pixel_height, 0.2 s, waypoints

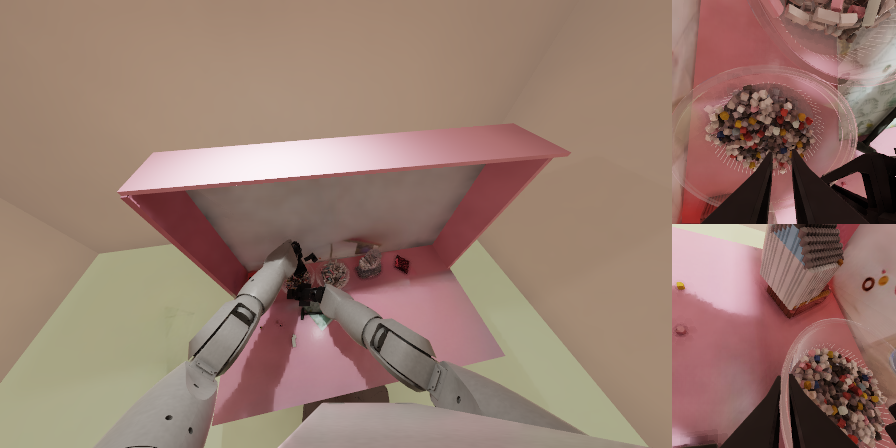R -215 938 353, -79 57 22, 2 -33 94, 7. L -188 913 444, 5 99 -10, 50 -11 -86, 18. Base. Camera 1003, 0 75 66, 100 0 0

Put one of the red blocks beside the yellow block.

R294295062500500498495 L301275085501501500501
